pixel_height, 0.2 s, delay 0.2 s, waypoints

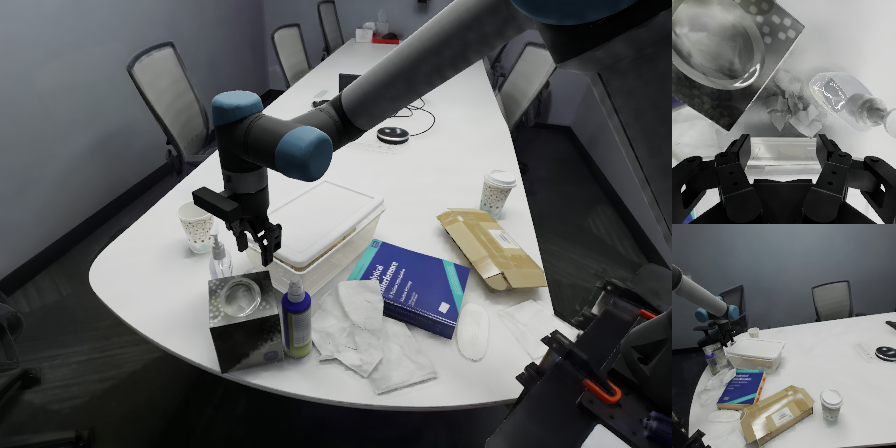R -146 477 559, 0 100 0, -80 0 60, 60. Camera 619, 2 59 81, 100 -3 0

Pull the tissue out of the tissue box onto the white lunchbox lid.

R255253137500500500500
